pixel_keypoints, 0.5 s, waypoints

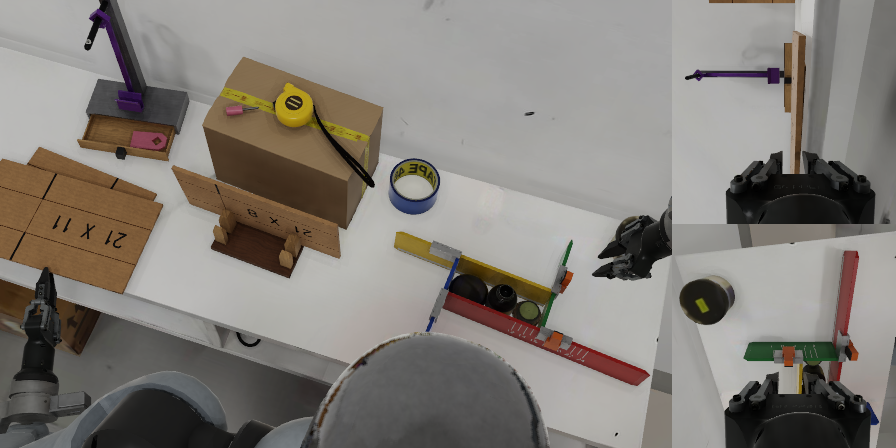R 404 63 1236, -30 30 91, -41 82 -40, 30. L -492 89 1388, -4 -90 44, 0 44 90, 24. Camera 1300, 0 -44 -90

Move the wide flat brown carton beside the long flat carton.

R814529500769539501759584499 L209661505220569503213555507
